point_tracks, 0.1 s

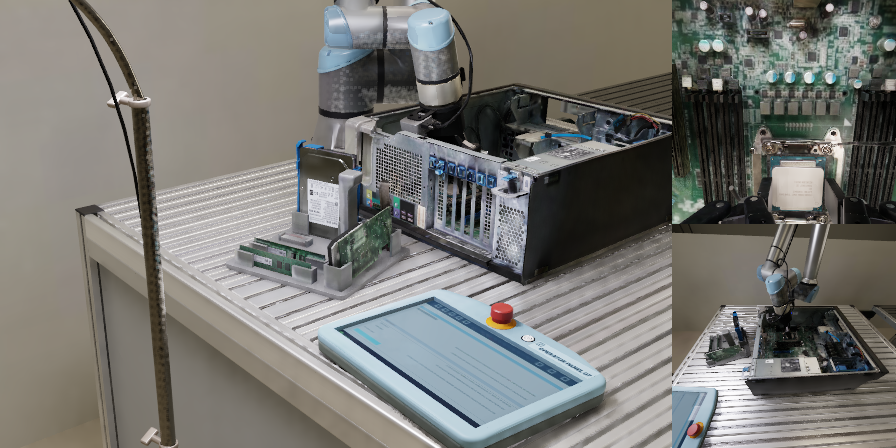R 216 -75 1625, 20 84 50, -64 -28 72, 45. Camera 567, 0 -93 -37
0: (444.7, 124.6, 1.565)
1: (466.9, 187.6, 1.602)
2: (440.8, 178.8, 1.649)

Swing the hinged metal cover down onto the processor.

0: (444.7, 122.8, 1.564)
1: (466.9, 185.9, 1.601)
2: (441.0, 177.2, 1.648)
